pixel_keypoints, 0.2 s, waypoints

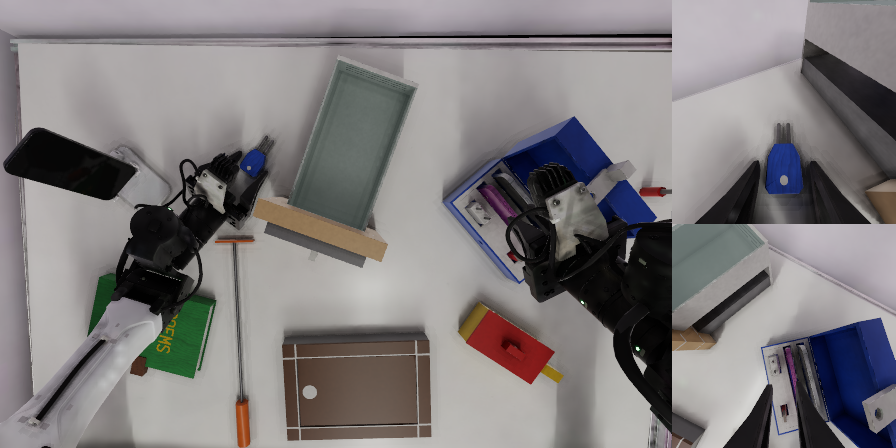R 237 -5 440, -21 -54 81, 88 -48 -9, 25. L -144 -94 584, 55 -76 35, 80 60 5, 50. Camera 599, -2 8 -100

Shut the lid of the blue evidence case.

R790643363696507377742497374 L353510455424445458386403459
